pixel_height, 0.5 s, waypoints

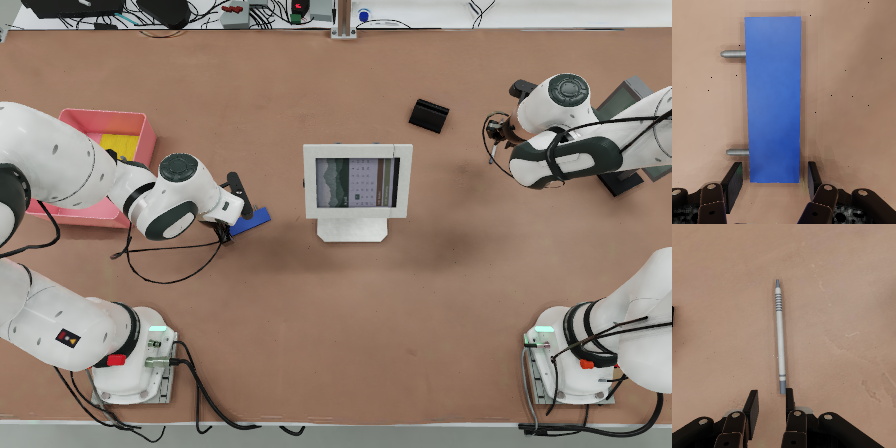R 448 932 589, 8 95 29, 92 4 -38, 27. L -301 1025 372, 0 100 0, 43 0 -90, 58. Camera 1036, 0 93 36, 100 0 0

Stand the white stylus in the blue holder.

R498147044503497494499 L225230011500500500499
